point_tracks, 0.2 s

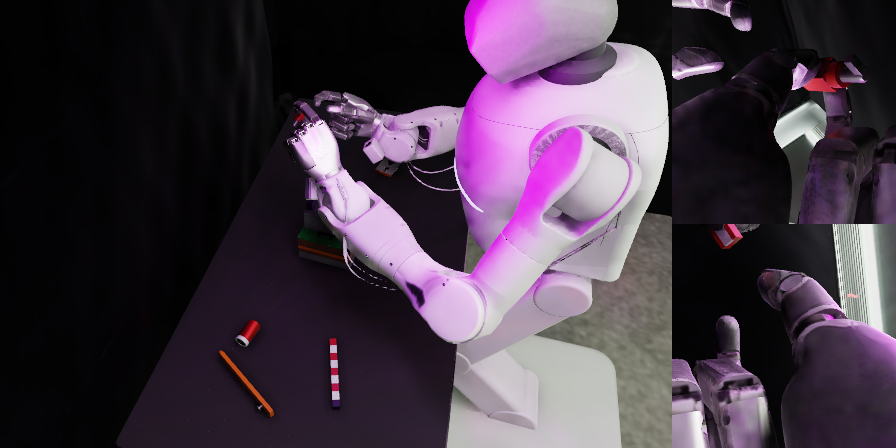R -27 -260 1174, -67 14 -73, 71 40 -58, 28, tips -49 -75 200, -46 -110 199, -28 -77 98, -6 -78 91, 12 -85 82. L -73 -233 1124, -42 -63 66, -49 -45 -74, 12, tips -43 87 192, -43 107 193, -26 79 99, -6 81 93, 13 87 83. Camera 994, 0 -69 -72
0: (358.4, 108.2, 1.261)
1: (316.5, 104.0, 1.187)
2: (331.5, 109.9, 1.160)
3: (-0.049, -0.075, 0.200)
4: (-0.046, -0.110, 0.199)
5: (-0.028, -0.077, 0.098)
6: (-0.006, -0.078, 0.091)
7: (0.012, -0.085, 0.082)
10: (324.4, 144.2, 1.044)
11: (297.6, 109.8, 1.112)
12: (305.8, 118.9, 1.135)
13: (-0.043, 0.087, 0.192)
14: (-0.043, 0.107, 0.193)
15: (-0.026, 0.079, 0.099)
16: (-0.006, 0.081, 0.093)
17: (0.013, 0.087, 0.083)

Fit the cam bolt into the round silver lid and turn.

0: (351.8, 117.4, 1.249)
1: (309.0, 110.6, 1.174)
2: (325.4, 113.2, 1.143)
3: (-0.049, -0.076, 0.200)
4: (-0.046, -0.109, 0.198)
10: (324.4, 144.4, 1.045)
11: (299.2, 111.6, 1.116)
12: (304.3, 117.3, 1.131)
